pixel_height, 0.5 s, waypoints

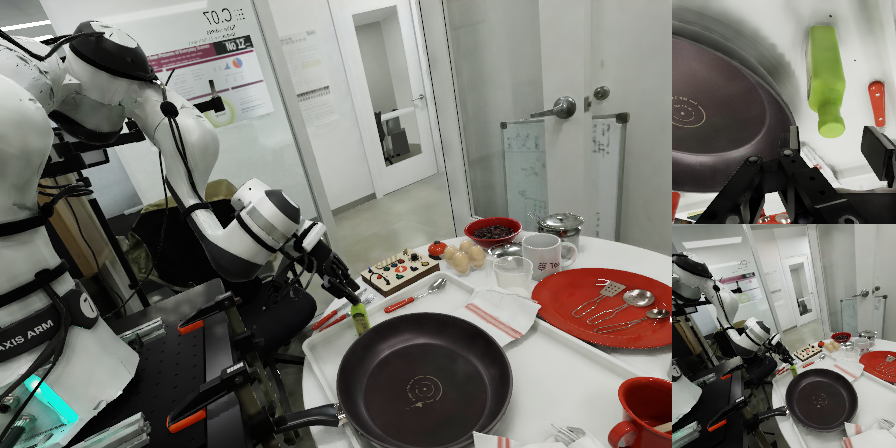R -69 417 653, 46 89 -2, 7 -1 100, 50. Camera 548, -10 34 93, 96 27 0

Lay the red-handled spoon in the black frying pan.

R360274160498488509492
